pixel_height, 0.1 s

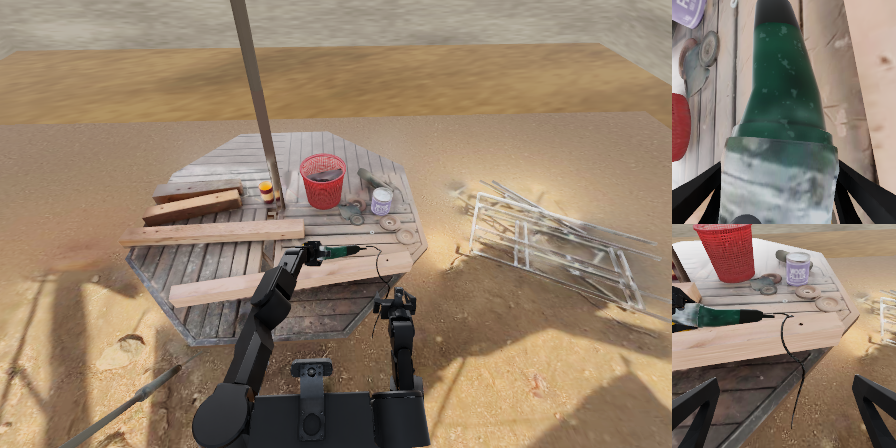R 202 979 485, -2 37 93, 100 1 2, 99. L -75 1153 785, 46 71 53, 3 59 -81, 70. Camera 1243, 0 77 64, 100 0 0

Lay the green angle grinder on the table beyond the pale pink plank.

R391294264500500500499 L320252091502500505459
